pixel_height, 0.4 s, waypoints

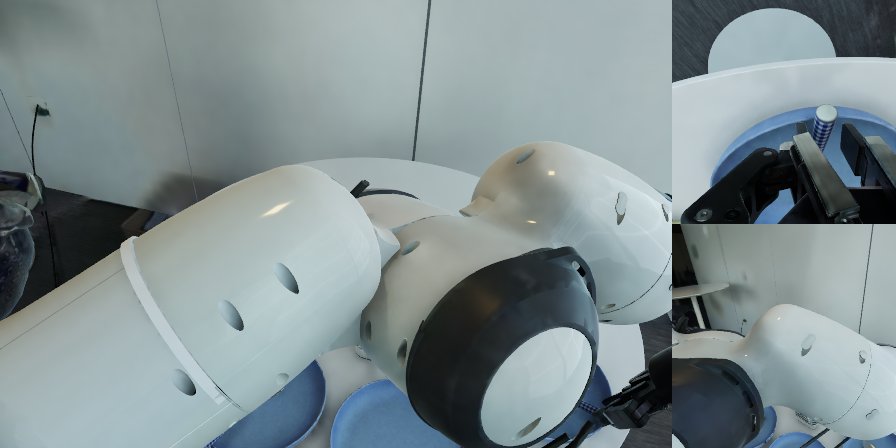R 401 659 421, -31 92 22, -75 -10 -66, 31. Camera 710, 0 60 80, 100 0 0

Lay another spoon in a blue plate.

R615377125502498503505
